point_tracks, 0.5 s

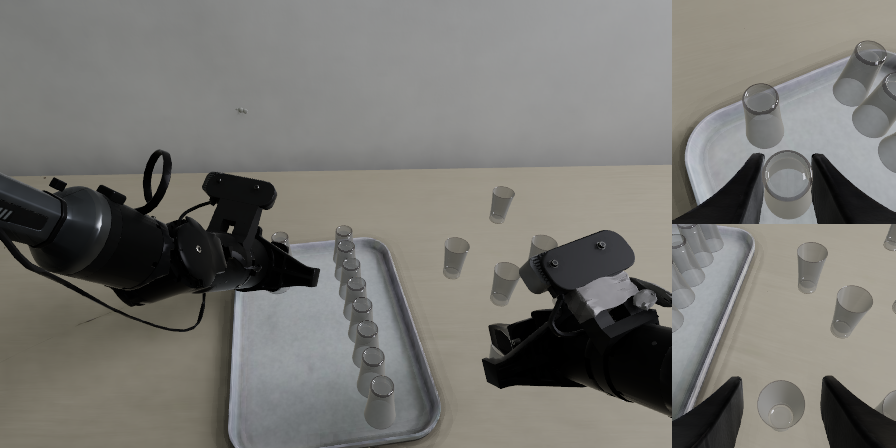R 186 105 455, -24 4 97, 95 -22 24, 44. L -80 47 580, 27 8 96, 94 19 -28, 25. Camera 462, -2 -78 -63
0: (624.0, 357.7, 0.339)
1: (494.3, 337.6, 0.447)
2: (548.7, 320.1, 0.463)
10: (226.3, 260.9, 0.465)
11: (289.7, 264.9, 0.574)
12: (257.5, 257.2, 0.586)

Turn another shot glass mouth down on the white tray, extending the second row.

0: (626.8, 366.8, 0.338)
1: (496.7, 347.7, 0.447)
2: (551.5, 329.8, 0.463)
10: (226.5, 257.8, 0.465)
11: (288.3, 260.1, 0.574)
12: (258.7, 253.0, 0.586)
